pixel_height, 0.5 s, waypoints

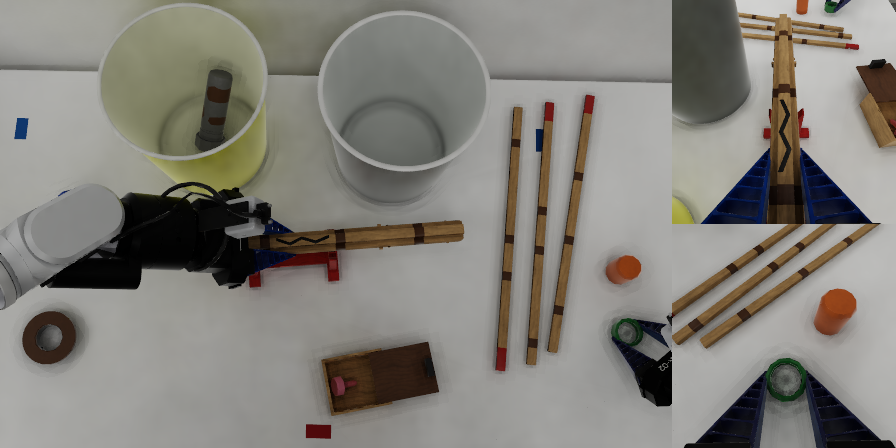R 410 1015 94, -45 69 57, 80 2 60, 39. L -64 941 206, 81 58 6, 8 0 -100, 28. Camera 1034, 0 97 24, 100 0 0

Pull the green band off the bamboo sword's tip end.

R627333016500500500522 L288244093500500500484
